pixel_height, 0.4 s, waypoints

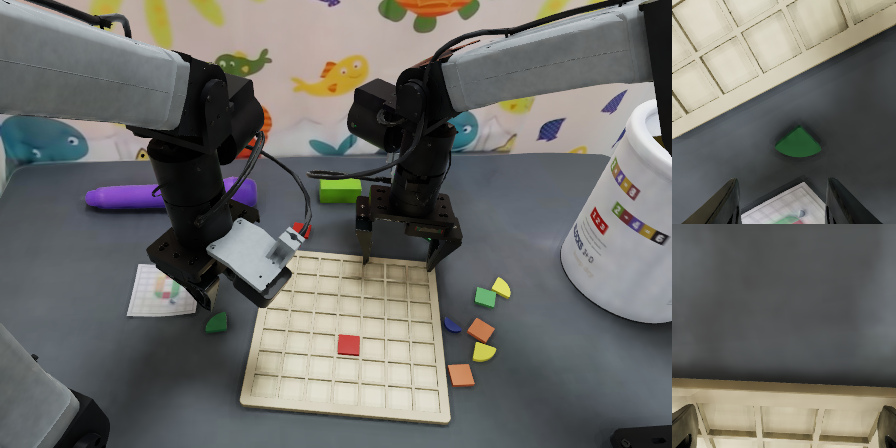R 115 499 445, -6 99 -15, 100 5 -6, 84. L -101 455 351, 8 100 -3, -50 2 -87, 43. Camera 521, 5 70 71, 100 -6 0

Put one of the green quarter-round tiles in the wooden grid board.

R406274000494499494499 L217306041494505498501
